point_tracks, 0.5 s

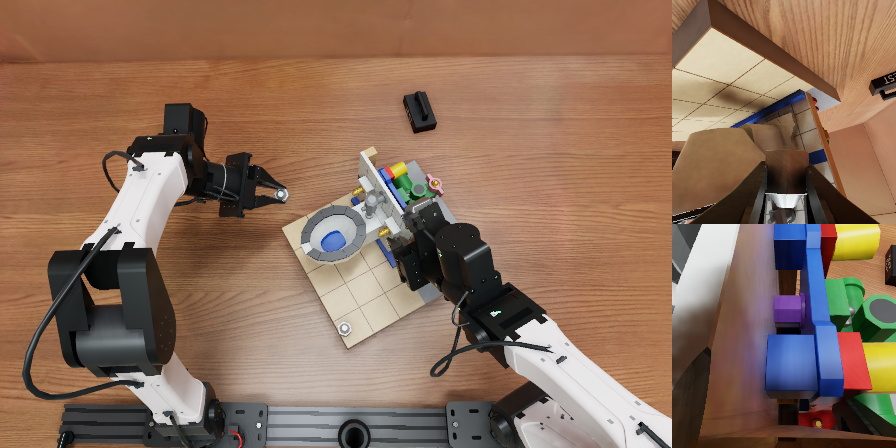R 117 19 801, -38 -42 82, 87 -45 17, 56. L -99 -50 820, 76 14 63, 11 -99 8, 22. Camera 888, 0 -36 -93
0: (448.0, 272.1, 0.703)
1: (386.9, 246.3, 0.795)
2: (425.9, 225.2, 0.808)
10: (212.7, 180.8, 0.744)
11: (279.4, 182.4, 0.821)
12: (276.4, 206.5, 0.818)

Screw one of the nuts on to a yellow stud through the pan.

0: (448.0, 272.1, 0.703)
1: (388.6, 245.4, 0.795)
2: (424.3, 226.1, 0.807)
10: (208.7, 178.0, 0.732)
11: (282.3, 182.4, 0.790)
12: (279.2, 193.5, 0.797)
